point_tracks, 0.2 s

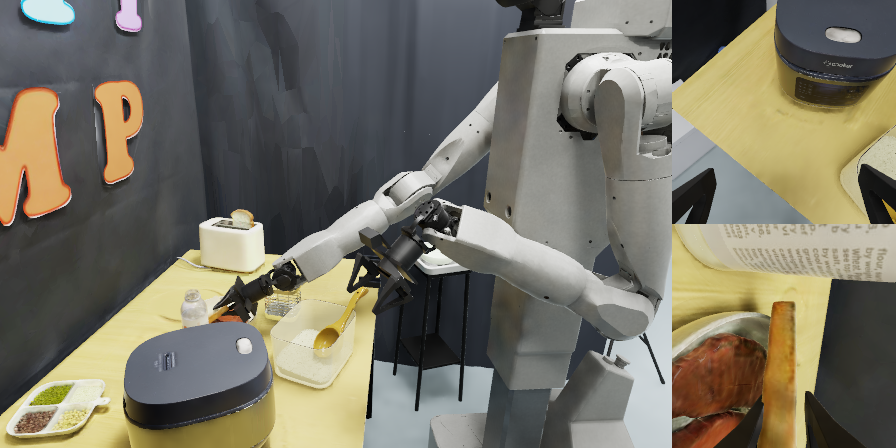R -322 238 1223, -87 47 11, -48 -81 -33, 23. L 55 144 864, -68 73 -12, -48 -31 82, 89. Base. Head 0 56. Camera 725, 0 -94 -34
0: (256.6, 290.0, 1.209)
1: (224.0, 315.6, 1.230)
2: (215.2, 304.0, 1.216)
10: (404.7, 252.6, 0.878)
11: (350.3, 285.9, 0.909)
12: (380.0, 310.8, 0.819)
base: (0.000, 0.000, 0.000)
head: (0.000, 0.979)

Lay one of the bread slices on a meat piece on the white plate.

0: (254.6, 287.2, 1.200)
1: (227.5, 318.7, 1.226)
2: (212.7, 302.9, 1.206)
10: (404.8, 252.8, 0.878)
11: (350.3, 286.0, 0.909)
12: (379.9, 310.9, 0.819)
